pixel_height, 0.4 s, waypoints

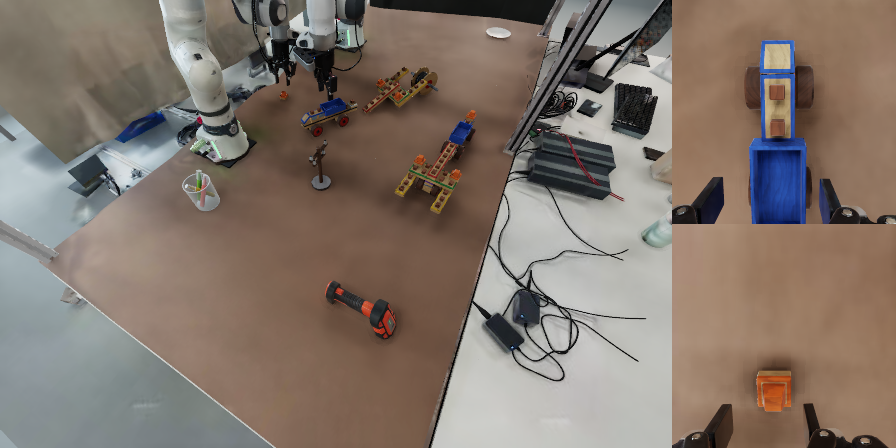R -259 695 1279, -7 98 -20, 94 0 -33, 53. L -50 612 1035, 0 100 2, -51 -2 86, 69. Camera 765, -1 83 56, 100 2 0

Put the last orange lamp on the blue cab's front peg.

R284091035501501500499 L326094154500500500499
